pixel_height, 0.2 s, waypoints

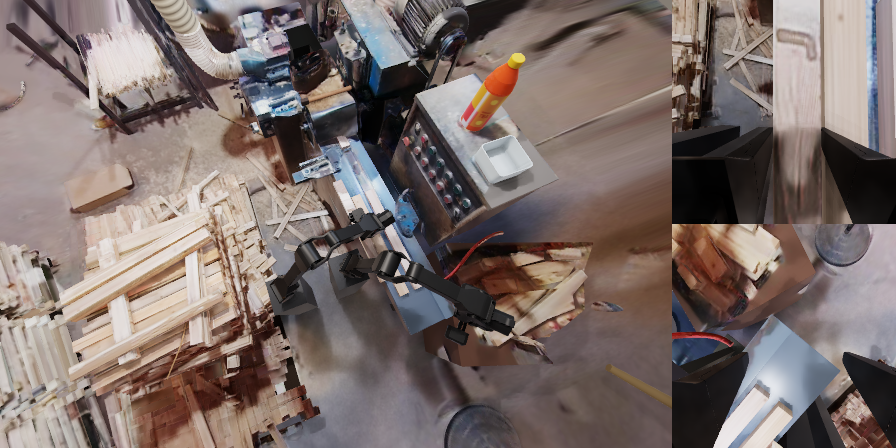R 429 966 -7, 21 97 -11, -45 -1 -89, 86. L 110 1108 357, -11 93 36, 92 -4 40, 38. Camera 1140, 1 95 32, 100 -1 0

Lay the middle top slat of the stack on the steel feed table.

R459316173500500500500 L364226029500500500463
